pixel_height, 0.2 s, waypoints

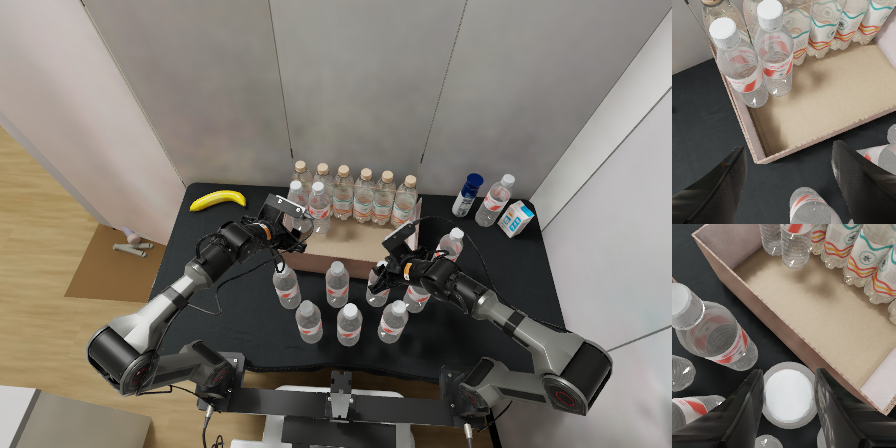R 111 837 399, -39 78 48, 78 0 63, 32. L -123 788 472, 29 77 57, 88 2 -47, 61. Camera 1057, 0 85 53, 100 0 0

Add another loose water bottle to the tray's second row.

R384267216499501500468 L276254264498509501501
